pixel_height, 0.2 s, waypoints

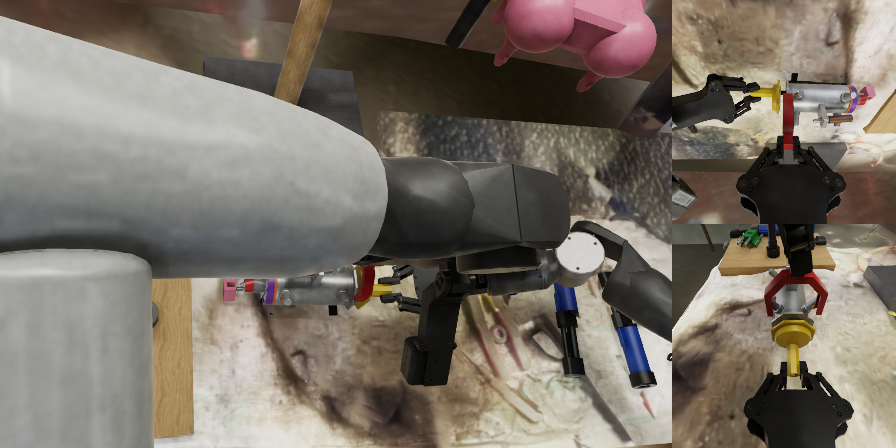R 275 682 272, -87 49 -7, -9 -3 100, 17. L 214 575 268, -3 96 28, -99 0 -11, 12. Camera 707, 25 85 46, 96 -28 0

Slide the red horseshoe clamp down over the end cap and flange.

R382291023500500500483 L372259132500500500488
